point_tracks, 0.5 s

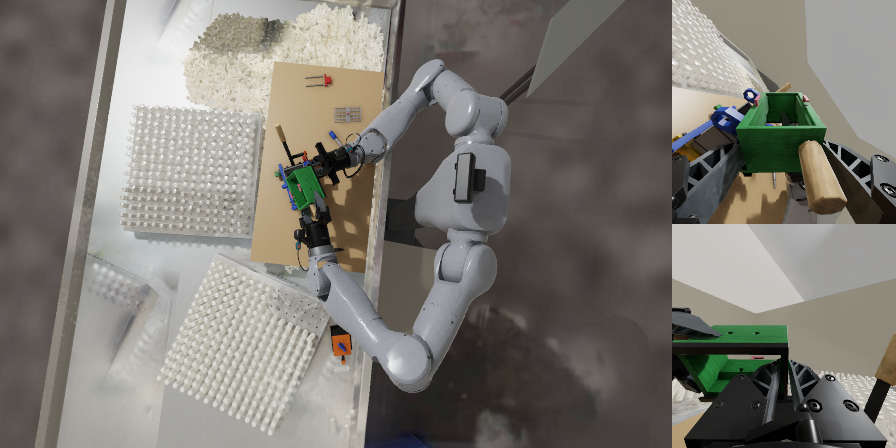R -100 -156 935, -85 37 -38, -41 -91 6, 7. L -73 -80 932, -20 -96 20, 52 -28 -81, 70. Camera 1167, 0 -7 -100
0: (336.6, 161.1, 0.980)
1: (304.8, 176.5, 0.935)
2: (301.2, 168.6, 0.936)
10: (319.6, 236.0, 0.908)
11: (319.1, 192.3, 0.895)
12: (305.4, 202.6, 0.968)

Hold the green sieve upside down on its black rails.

0: (336.6, 161.0, 0.979)
1: (305.9, 178.9, 0.933)
2: (300.0, 166.0, 0.936)
10: (319.7, 236.5, 0.909)
11: (315.9, 195.3, 0.913)
12: (308.4, 200.9, 0.953)
